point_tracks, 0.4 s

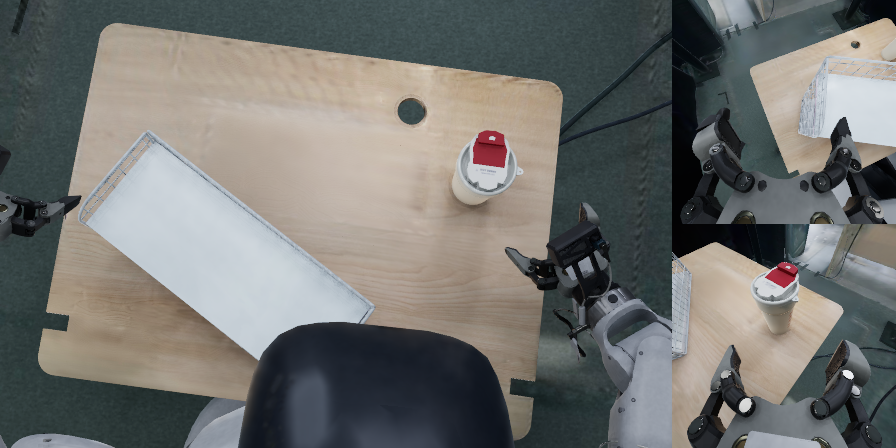R 304 2 1216, -46 -73 50, 86 -50 8, 121. L -391 -69 1079, 41 -59 69, 86 50 -9, 121. Camera 1346, 0 -15 -99
0: (592.0, 287.6, 1.155)
1: (501.3, 249.2, 1.210)
2: (581.5, 201.8, 1.221)
10: (-27.9, 225.9, 0.996)
11: (82.6, 198.2, 1.072)
12: (-6.3, 145.4, 1.085)

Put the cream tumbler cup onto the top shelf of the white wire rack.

0: (576.3, 271.3, 1.182)
1: (485.8, 241.3, 1.239)
2: (560.4, 189.3, 1.251)
